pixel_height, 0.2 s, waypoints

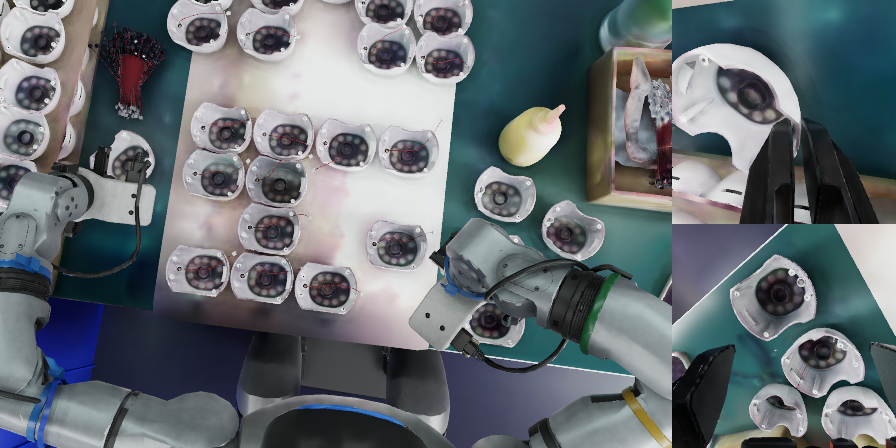R 173 746 19, 22 95 -20, -70 30 65, 81. L -297 808 161, 8 96 27, -20 28 -94, 5. Camera 853, 0 99 14, 100 0 0

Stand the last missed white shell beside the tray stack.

R481293106501501500501 L115189029501500501495
